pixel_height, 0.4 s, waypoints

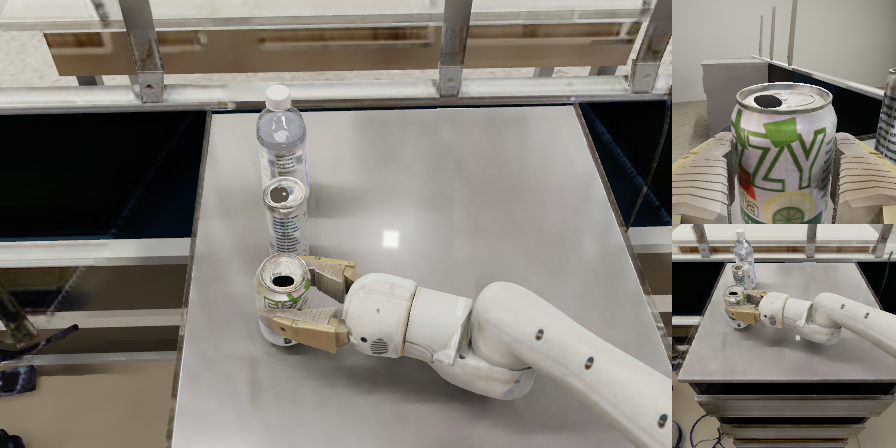R -67 688 458, -96 0 28, 28 0 96, 63. Camera 771, 0 78 63, 100 0 0

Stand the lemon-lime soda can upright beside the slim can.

R281292081499500500498
